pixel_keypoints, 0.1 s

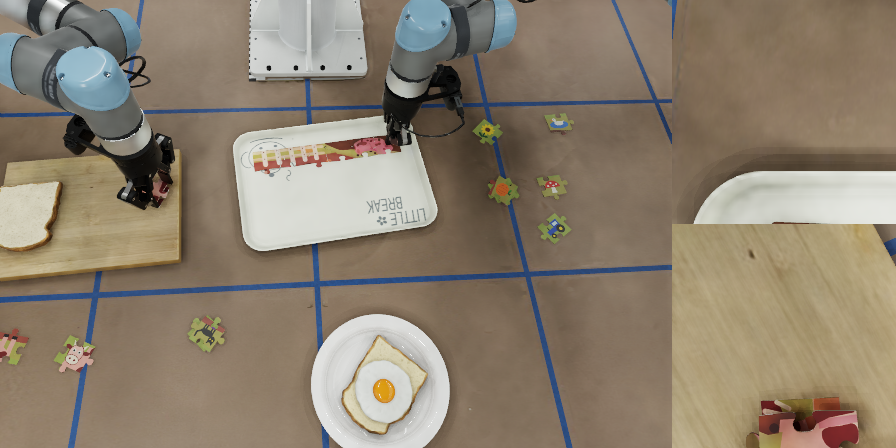R -332 -62 874, -6 41 91, 34 -85 41, 51. L 116 -177 978, -5 41 91, 19 90 -39, 0. Camera 828, 5 -41 -91

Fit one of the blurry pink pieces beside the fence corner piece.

R295382456309460463327417461 L565320500
